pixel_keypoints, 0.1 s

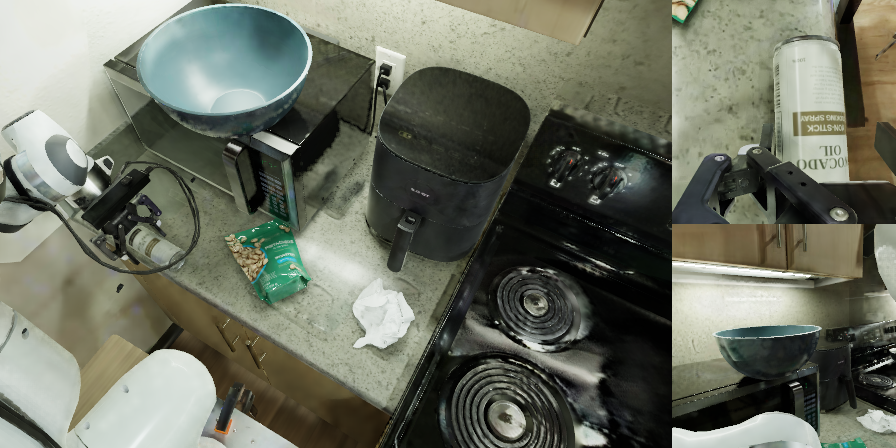R -405 52 995, 39 67 63, -54 72 -43, 76. Camera 900, 0 -54 -84

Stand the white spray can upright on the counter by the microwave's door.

R279481519335510514304563515
